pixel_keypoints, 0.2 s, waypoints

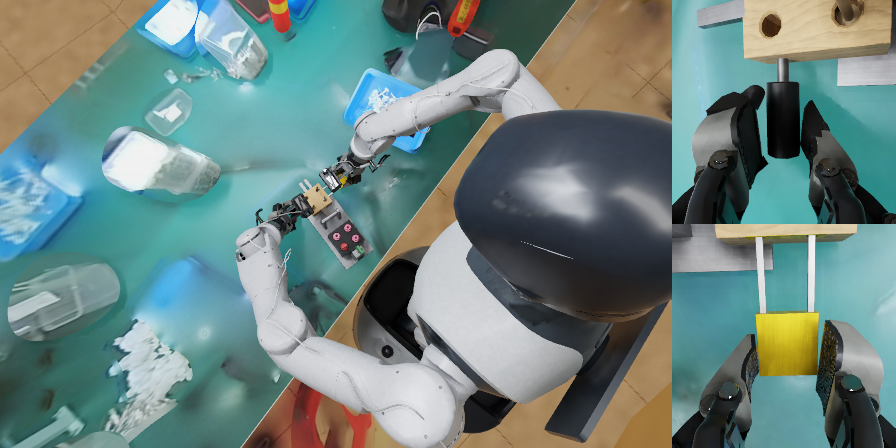R 18 -142 1188, -35 43 83, -59 -79 16, 39. L -139 -47 1186, 29 -47 83, 54 80 26, 22. Camera 1179, 1 -20 -98

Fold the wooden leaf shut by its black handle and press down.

R518406500508445501499429499 L442505500460484499455473501
